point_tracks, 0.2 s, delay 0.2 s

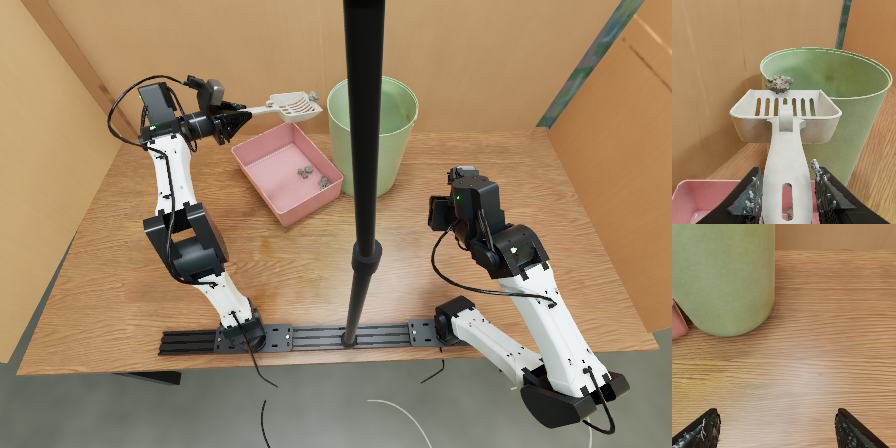R 243 -50 731, -2 -40 92, 100 -2 2, 50. L -219 -266 780, 82 -40 41, 57 69 -45, 21. Camera 909, 0 -52 -86
0: (465.1, 222.6, 0.621)
1: (428.8, 201.7, 0.731)
2: (460.1, 201.2, 0.732)
10: (194.1, 126.4, 0.731)
11: (248.1, 117.1, 0.771)
12: (240.5, 107.8, 0.789)

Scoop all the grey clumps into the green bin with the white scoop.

0: (465.2, 222.6, 0.621)
1: (428.6, 201.6, 0.731)
2: (460.4, 201.1, 0.732)
10: (218.8, 112.9, 0.721)
11: (270.9, 103.6, 0.765)
12: (267.2, 99.0, 0.774)
